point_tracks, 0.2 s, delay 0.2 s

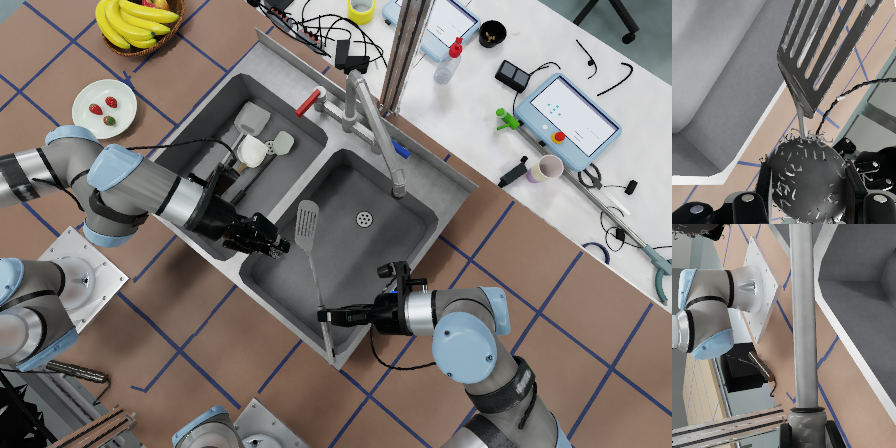R -20 183 663, -88 14 45, 47 11 88, 20. L -114 50 652, 76 44 48, 63 -31 -71, 39. Camera 976, -1 -18 -98
0: (382.6, 313.9, 0.609)
1: (321.3, 316.2, 0.646)
2: (331.0, 313.7, 0.680)
10: (222.7, 222.3, 0.595)
11: (286.5, 245.2, 0.632)
12: (271.2, 253.0, 0.673)

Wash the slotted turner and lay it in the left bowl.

0: (386.0, 313.4, 0.651)
1: (325.1, 315.2, 0.652)
2: (326.4, 314.3, 0.672)
10: (219.3, 224.3, 0.630)
11: (278.5, 246.9, 0.654)
12: (276.2, 248.9, 0.672)
